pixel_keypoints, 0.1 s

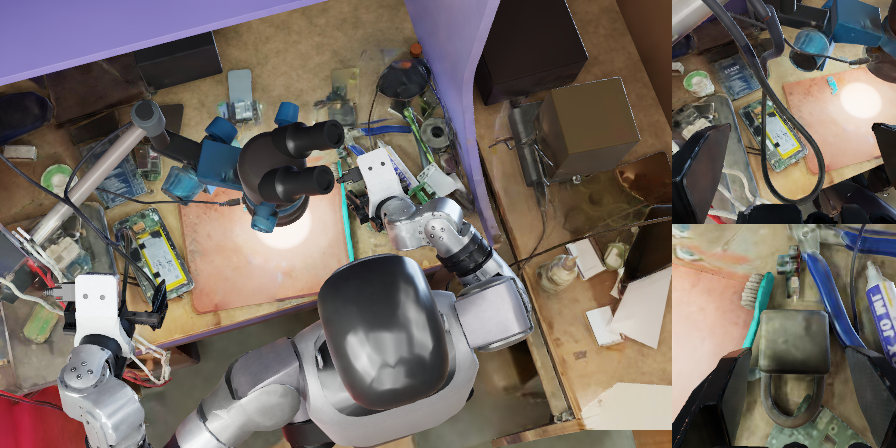R 49 -58 1315, -29 -35 89, 91 -38 15, 54. L -261 74 1041, 9 -62 78, 99 9 -3, 81. Camera 1288, 0 -27 -96

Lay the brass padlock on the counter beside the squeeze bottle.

R554484505507456503546430503
